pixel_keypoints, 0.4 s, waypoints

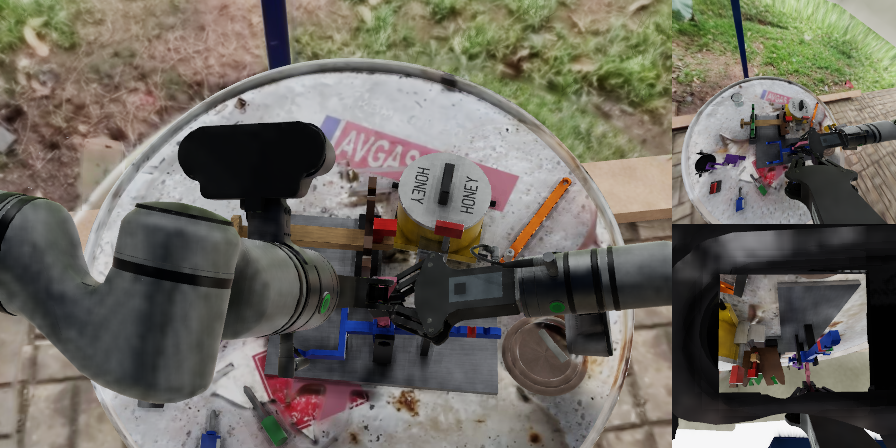R 43 78 807, -93 14 35, -8 84 -54, 6. L 17 57 700, 28 9 95, 95 7 -29, 20. Camera 846, 0 -51 -86

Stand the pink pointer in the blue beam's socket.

R666612503545610497544638502 L476596500545603499495597501
